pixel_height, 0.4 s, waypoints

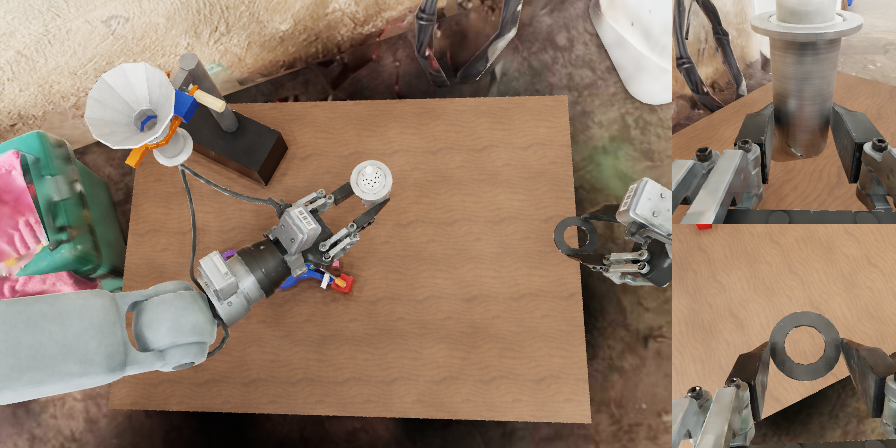R 201 725 173, -53 81 24, 42 1 91, 48. L -36 775 249, 79 17 59, 59 0 -80, 34. Camera 967, -11 96 26, 99 11 0

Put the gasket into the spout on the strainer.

R544202312502499501493 L375193192498500500487
